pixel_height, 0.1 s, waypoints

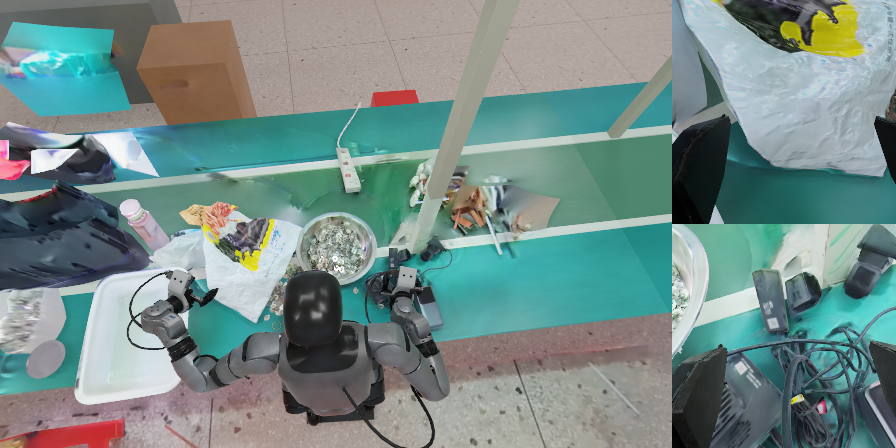R 176 1033 434, 12 53 84, 98 6 -17, 80. L -405 968 387, 37 57 73, 91 -5 -41, 80. Camera 1151, -2 85 52, 100 2 0

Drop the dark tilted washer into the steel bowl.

R397286097487516508500
